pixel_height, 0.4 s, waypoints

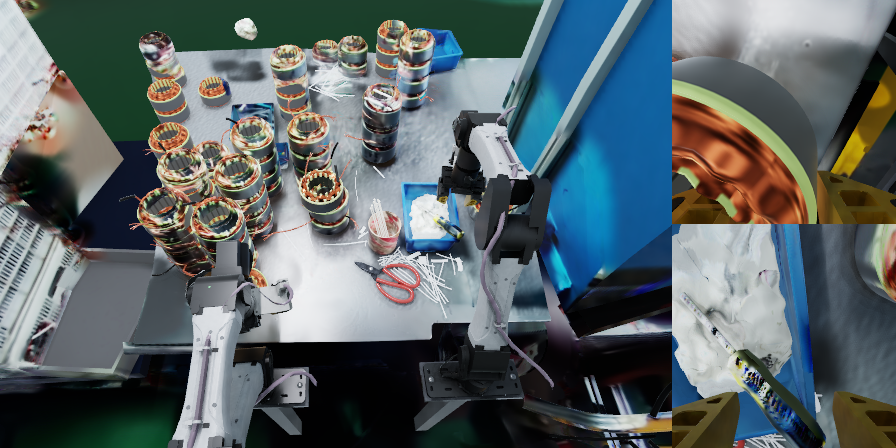R 288 775 605, 2 100 -1, 98 -2 -19, 46. L -213 774 312, -11 96 27, 25 28 -93, 29. Camera 898, -2 82 57, 100 3 0

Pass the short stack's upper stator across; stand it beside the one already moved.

R438202155506530510499 L272295144521489508471
